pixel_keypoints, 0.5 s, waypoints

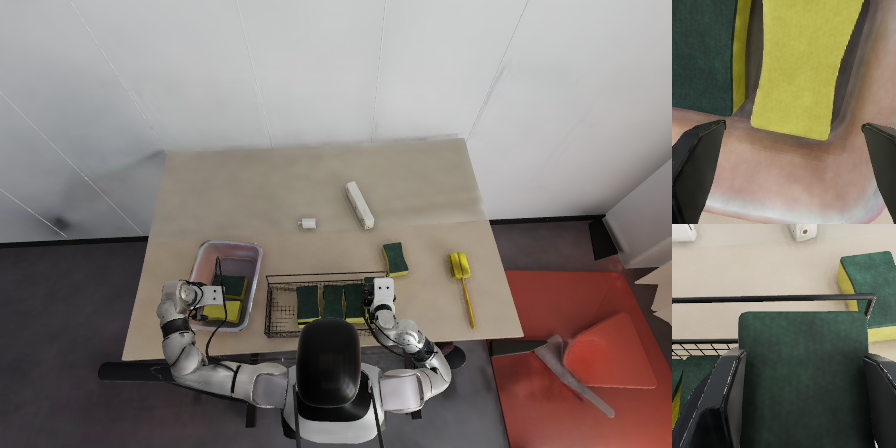R 112 177 1034, -8 -46 89, 100 -2 8, 50. L -374 234 1049, 13 38 92, 4 92 -39, 70. Camera 1110, -2 -50 -86

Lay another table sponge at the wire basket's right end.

R547631507530593511550593509 L351608500371642502374599498
